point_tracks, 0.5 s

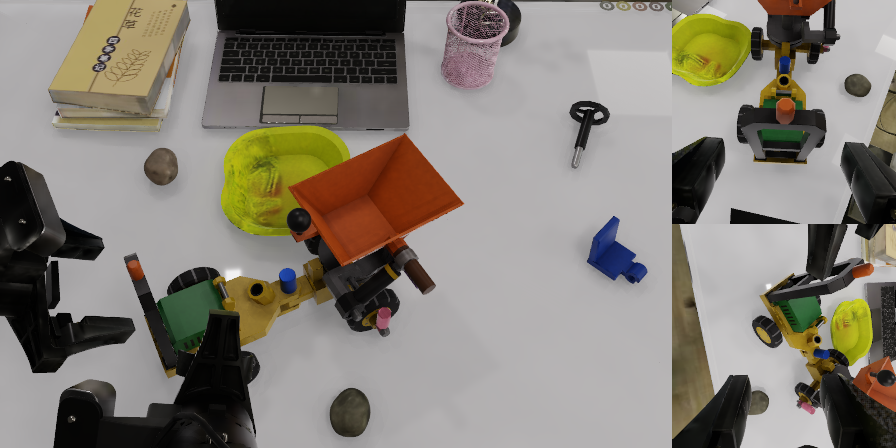R -99 136 521, -20 -4 98, 13 -99 -1, 44. L -209 56 607, 63 14 76, 45 74 -51, 75. Camera 726, 0 -56 -83
0: (210.2, 463.0, 0.404)
1: (201.5, 444.1, 0.522)
2: (212.0, 361.3, 0.521)
10: (-41.3, 276.0, 0.515)
11: (116.1, 331.2, 0.583)
12: (87.1, 247.0, 0.631)

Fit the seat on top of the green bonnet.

0: (259.3, 355.6, 0.437)
1: (270.9, 345.8, 0.558)
2: (265.8, 282.4, 0.553)
10: (-41.3, 275.9, 0.516)
11: (116.1, 331.1, 0.583)
12: (87.1, 246.9, 0.631)
